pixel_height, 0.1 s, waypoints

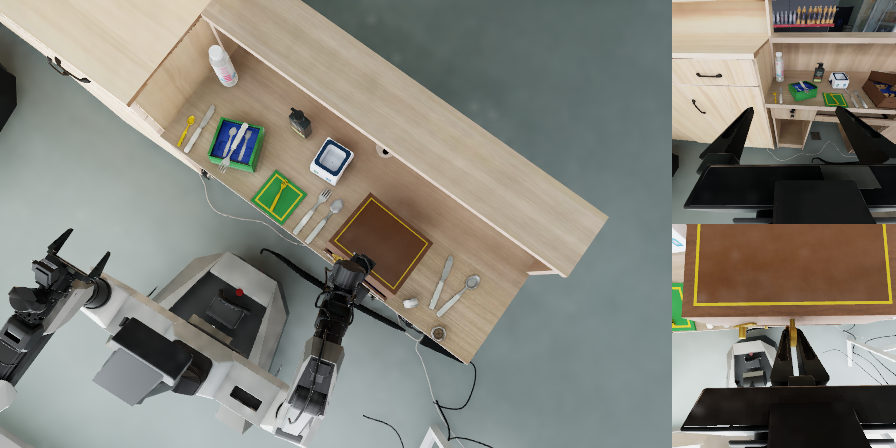R 56 1335 20, 30 88 36, 78 -1 -63, 7. L -603 1215 94, 51 9 85, 86 1 -52, 105. Camera 1499, 0 99 12, 100 0 0

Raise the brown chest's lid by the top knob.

R364266206505501497493
